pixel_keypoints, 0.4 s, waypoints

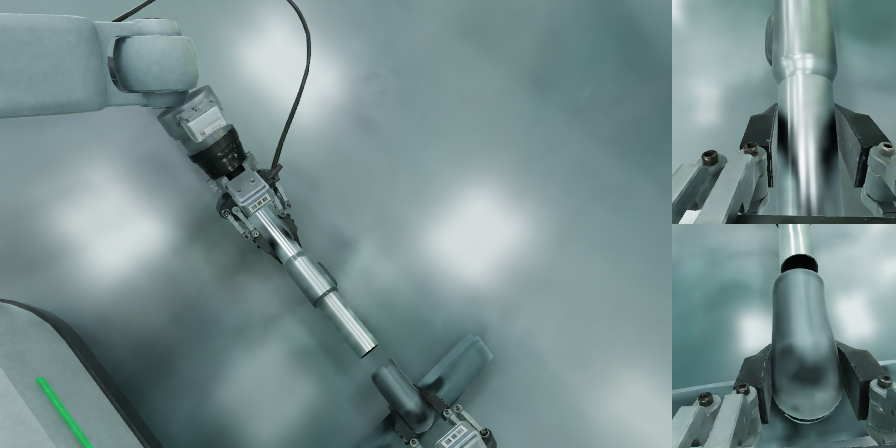R 89 225 652, -49 -40 78, 78 -60 19, 40. L -69 37 730, 48 76 44, -78 60 -18, 33. Camera 768, 0 -28 -96

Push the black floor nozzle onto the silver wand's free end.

R629855512559759514571743502 L405439499446545504458532495
